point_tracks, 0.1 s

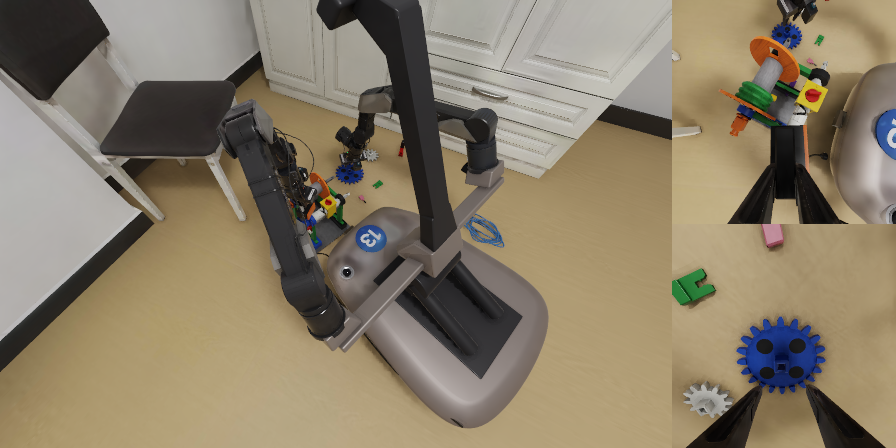R 69 -280 1336, -11 24 97, -96 22 -16, 43. L -114 -65 937, 10 44 89, 94 26 -23, 16. Camera 1061, 0 -53 -85
0: (355.1, 152.5, 1.220)
1: (357.0, 163.4, 1.341)
2: (344.3, 165.9, 1.331)
10: (293.1, 183.9, 0.829)
11: (306.4, 205.8, 0.932)
12: (296.6, 203.1, 0.941)

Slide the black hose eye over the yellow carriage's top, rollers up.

0: (355.7, 154.4, 1.232)
1: (357.6, 164.8, 1.353)
2: (344.9, 167.4, 1.343)
10: (304.5, 182.3, 0.827)
11: (314.7, 203.9, 0.931)
12: (309.5, 201.8, 0.937)
